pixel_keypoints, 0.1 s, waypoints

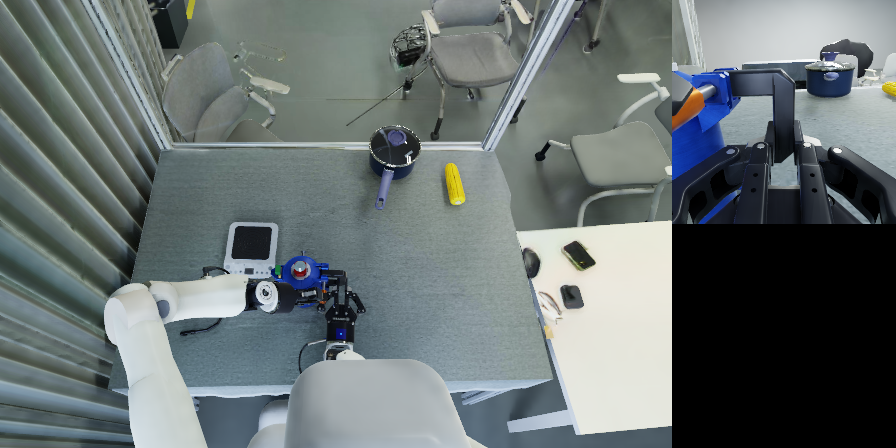R 17 162 1193, 4 -91 42, 100 6 3, 18. L -40 191 1116, 68 12 72, -72 30 62, 16. Camera 1211, 1 -48 -88

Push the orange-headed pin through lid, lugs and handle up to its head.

R504652499502587500510588499 L450601506483604500488601509
